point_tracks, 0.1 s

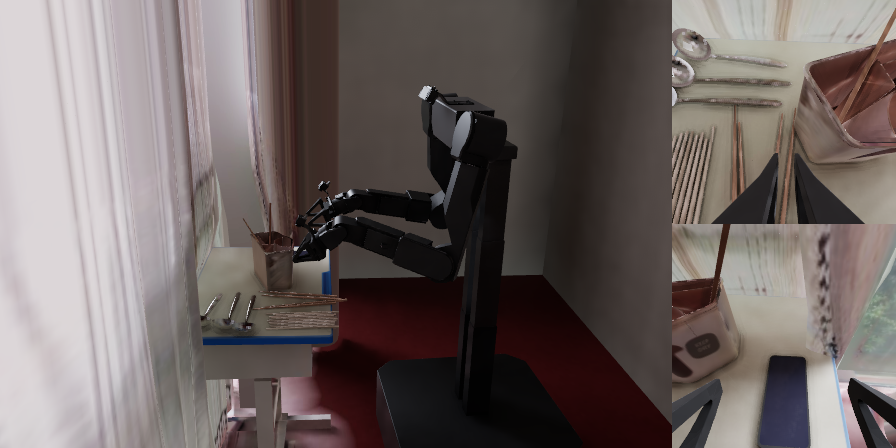R -90 -20 2141, -92 40 4, -11 -35 93, 99. L -120 104 1847, -80 54 26, 3 -40 91, 12. Camera 861, 0 -94 -34
0: (341.8, 204.8, 2.137)
1: (311.8, 224.3, 2.086)
2: (309.3, 212.7, 2.197)
10: (328.0, 237.1, 1.816)
11: (297.0, 255.9, 1.862)
12: (296.1, 260.8, 1.833)

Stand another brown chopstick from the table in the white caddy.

0: (341.6, 204.0, 2.135)
1: (311.5, 223.5, 2.084)
2: (309.0, 212.0, 2.195)
10: (323.6, 242.2, 1.796)
11: (295.4, 265.3, 1.842)
12: (295.1, 270.4, 1.812)
